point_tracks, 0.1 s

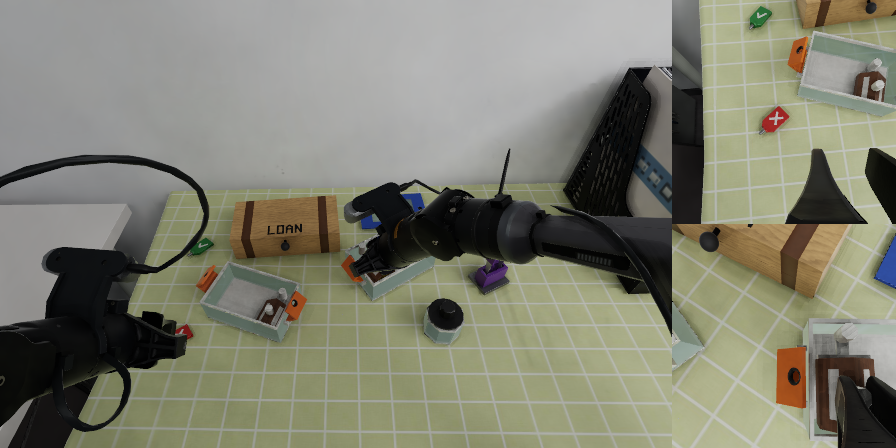R 68 53 620, -24 25 94, 85 -40 33, 11. L -215 123 445, 10 14 99, 99 6 -11, 29. Camera 567, -3 -67 -74
0: (408.8, 240.9, 0.507)
1: (369.8, 260.7, 0.614)
2: (385.5, 252.4, 0.625)
10: (73.6, 347.5, 0.327)
11: (173.0, 330.7, 0.442)
12: (133.7, 326.9, 0.447)

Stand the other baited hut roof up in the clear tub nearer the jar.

0: (408.1, 245.3, 0.514)
1: (372.5, 262.6, 0.623)
2: (382.4, 257.3, 0.629)
10: (73.8, 347.6, 0.327)
11: (173.5, 330.9, 0.442)
12: (133.5, 327.0, 0.448)
